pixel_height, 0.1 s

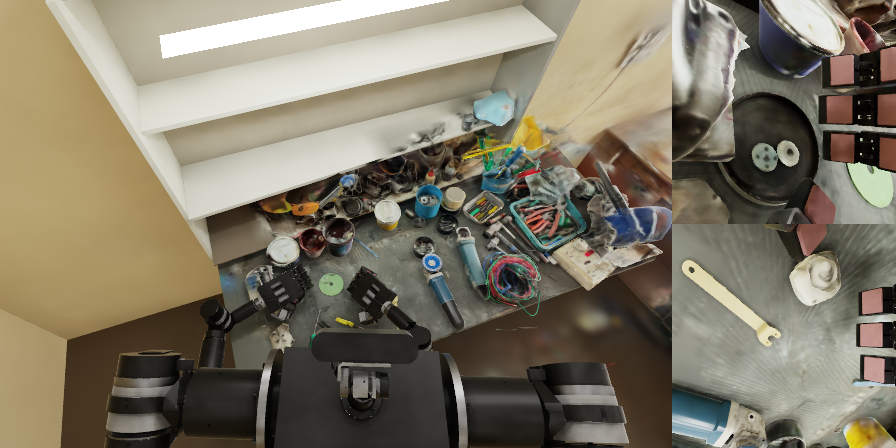R 107 1384 542, -55 83 -4, 16 15 98, 79, tips -29 90 161, -7 172 196, -12 195 171, -9 215 142. L -185 1408 595, 75 64 -16, -27 7 -96, 37, tips -21 -99 155, -31 -137 154, -38 -155 128, -37 -172 100. Camera 1467, -2 84 55, 100 2 0

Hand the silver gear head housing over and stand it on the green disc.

R374301082493475509499t500500500i500500500m500500500r500500500 L298293058500500500499t501500499i500500500m500501500r500501500
